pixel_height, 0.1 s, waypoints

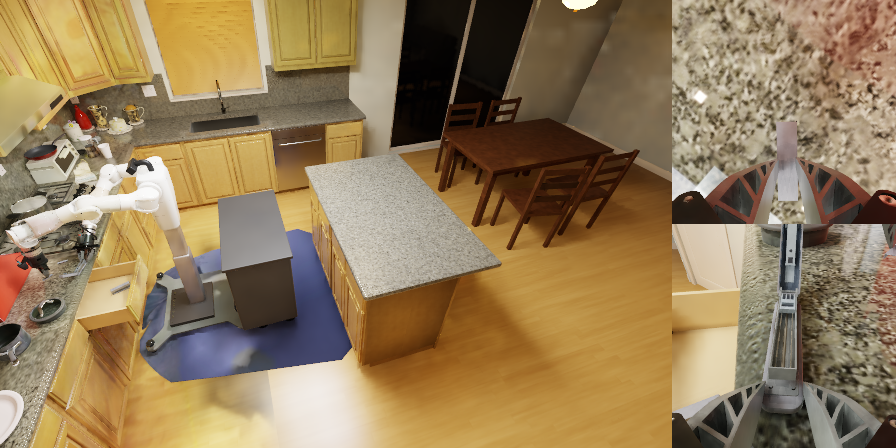R -1508 1436 1390, 13 50 -85, -99 1 -15, 27. L -1602 1386 1230, -6 99 -10, -85 0 52, 11. Camera 1444, 0 64 77, 100 0 0

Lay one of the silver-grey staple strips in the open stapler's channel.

R085261006500500500473 L047275059500500500494
